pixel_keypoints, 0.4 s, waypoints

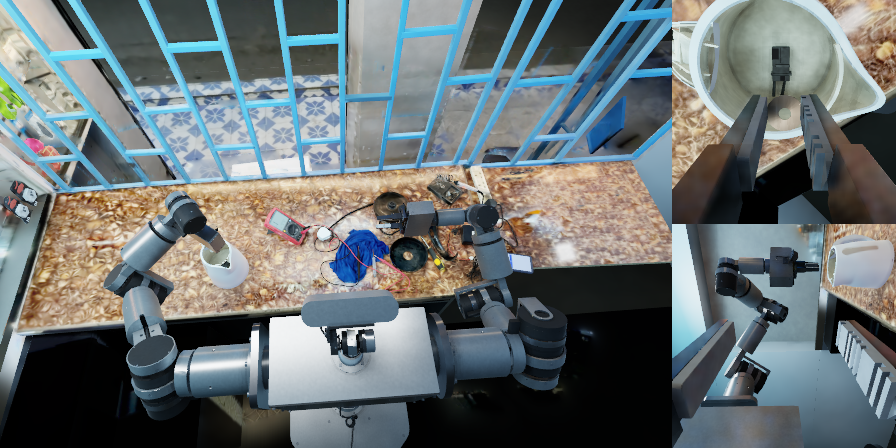R 138 -5 1127, -100 8 2, 5 47 88, 49. L -416 80 1228, 2 48 88, 84 47 -27, 16. Camera 1332, -2 -47 -88

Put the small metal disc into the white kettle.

R582494500544493503543505496 L362512498377539500371533497
